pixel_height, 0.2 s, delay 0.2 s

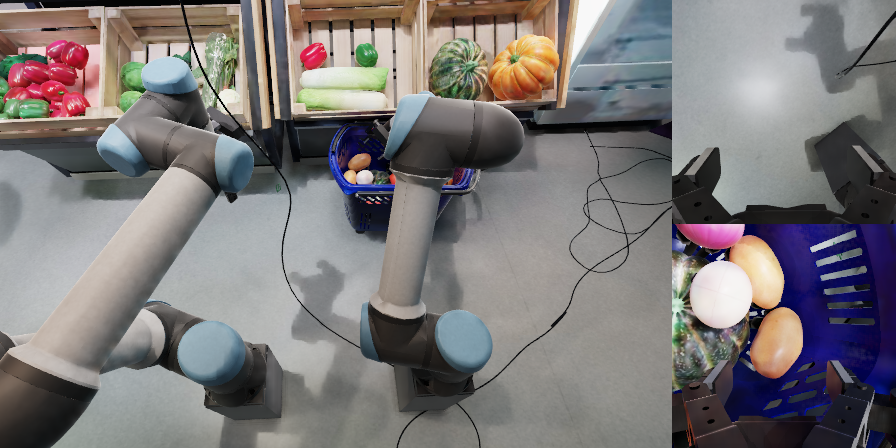R 122 947 926, -44 87 25, -66 -49 57, 65. L -270 652 520, 0 100 0, 79 0 -62, 85. Camera 1271, -1 84 54, 100 1 0

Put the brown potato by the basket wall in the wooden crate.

R368155281501498499501 L219189619
